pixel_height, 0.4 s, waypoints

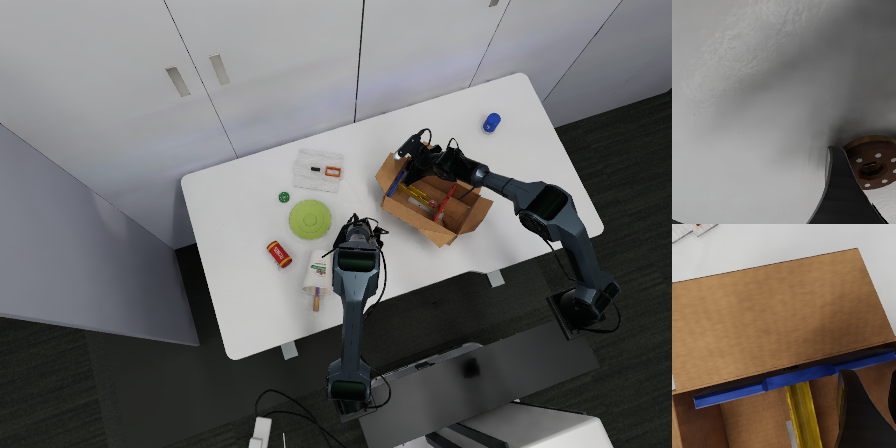R 212 1306 552, -29 89 35, 68 -6 73, 20. L 111 1440 314, 24 96 -11, 42 0 91, 33. Camera 1455, 0 96 28, 100 0 0

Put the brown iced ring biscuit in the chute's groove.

R395150192521514559501 L369252092528490487496
